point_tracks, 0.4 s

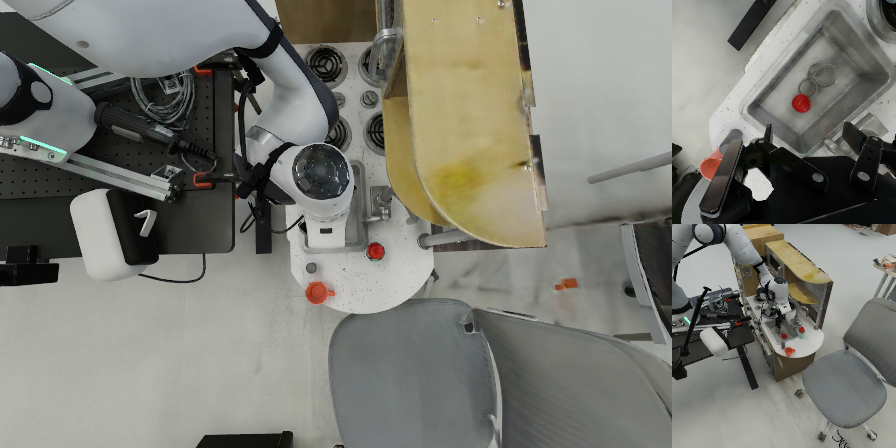R -17 -24 690, 0 12 99, 70 -71 8, 87. Camera 781, 1 -11 -99
0: (327.4, 204.8, 0.570)
1: (313.0, 230.0, 0.685)
2: (344.5, 198.1, 0.694)

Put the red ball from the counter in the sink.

0: (327.2, 205.1, 0.569)
1: (312.4, 230.0, 0.684)
2: (344.3, 198.0, 0.692)
